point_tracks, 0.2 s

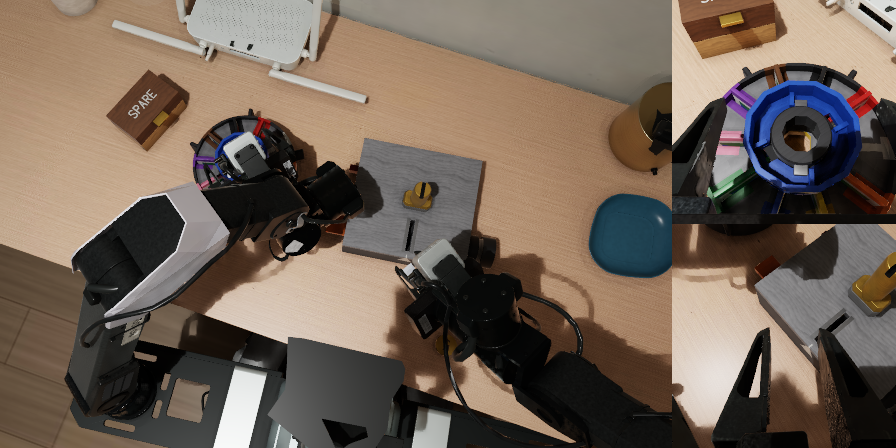R 98 55 774, -50 -47 73, 78 -61 15, 27. L -142 -103 869, -50 -63 59, 83 -55 12, 94. Camera 929, 0 -22 -98
0: (474.0, 320.4, 0.687)
1: (397.8, 277.6, 0.771)
2: (425.7, 254.8, 0.778)
10: (275.3, 203.7, 0.799)
11: (271.6, 132.4, 0.876)
12: (205.1, 173.9, 0.862)

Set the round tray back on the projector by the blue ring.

0: (474.1, 320.3, 0.687)
1: (397.9, 277.3, 0.771)
2: (425.8, 254.6, 0.778)
10: (275.6, 206.1, 0.806)
11: (272.3, 134.5, 0.882)
12: (205.9, 175.3, 0.868)
